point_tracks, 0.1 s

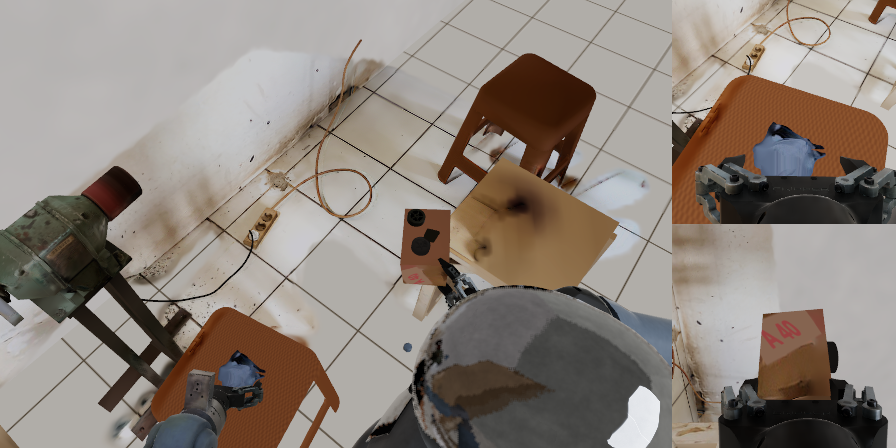R 228 100 1123, -56 -70 45, 0 -54 -84, 69. L -211 322 1051, 8 -5 100, 99 11 -7, 102. Camera 1594, 0 -54 -84
0: (473.9, 309.8, 1.069)
1: (434.1, 277.5, 1.161)
2: (441.0, 258.8, 1.085)
10: (217.8, 400.4, 0.931)
11: (264.3, 381.1, 1.046)
12: (207.3, 373.6, 1.055)

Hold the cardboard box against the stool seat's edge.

0: (483.1, 311.0, 1.066)
1: (447.4, 272.3, 1.143)
2: (451.5, 262.3, 1.102)
10: (213.6, 408.6, 0.905)
11: (261.9, 388.0, 1.020)
12: (203.3, 380.2, 1.029)
